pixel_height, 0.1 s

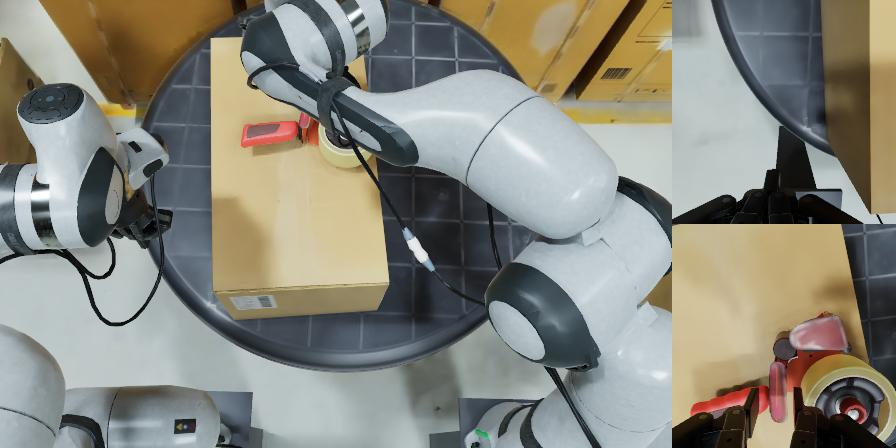R -43 855 541, 0 100 0, 98 0 -18, 32. L -299 909 309, 1 99 -11, 100 -1 -2, 0. Camera 1179, 1 94 35, 100 -1 0

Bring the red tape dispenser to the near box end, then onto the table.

R307098316500500500501 L144240271500500500501
